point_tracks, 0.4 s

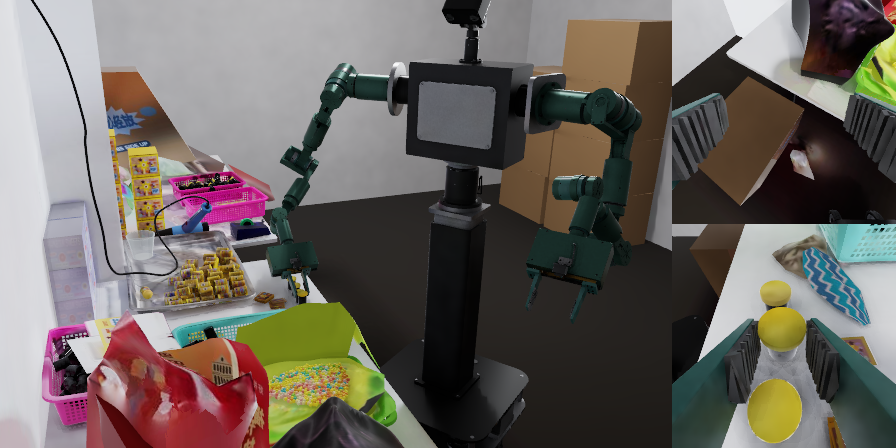R -109 210 1913, 27 82 -51, -94 12 -32, 32. L 435 172 1239, -43 84 -32, -81 -20 55, 80. Base. Camera 909, 0 -94 -34
0: (292.0, 258.9, 1.975)
1: (309.1, 290.2, 1.922)
2: (293.1, 292.7, 1.905)
10: (569.5, 258.1, 1.278)
11: (527.0, 302.5, 1.267)
12: (576.6, 316.2, 1.211)
base: (0.000, 0.000, 0.000)

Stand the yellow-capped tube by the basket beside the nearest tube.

0: (293.8, 262.8, 1.982)
1: (310.8, 294.1, 1.928)
2: (295.1, 296.6, 1.912)
